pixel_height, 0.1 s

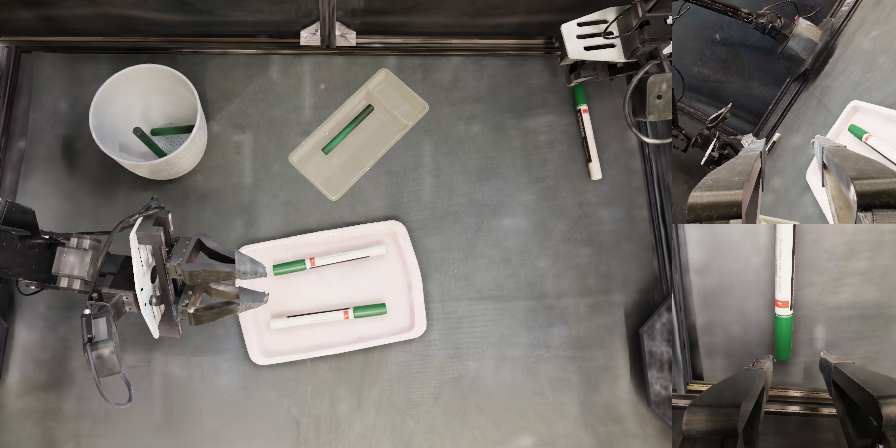R 326 653 360, 0 100 -1, -99 0 -14, 29. L -74 575 82, 99 -1 -14, -8 82 -57, 31. Camera 703, 1 97 25, 100 -1 0

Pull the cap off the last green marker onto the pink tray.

R585075049500500500501 L256285128500500500501
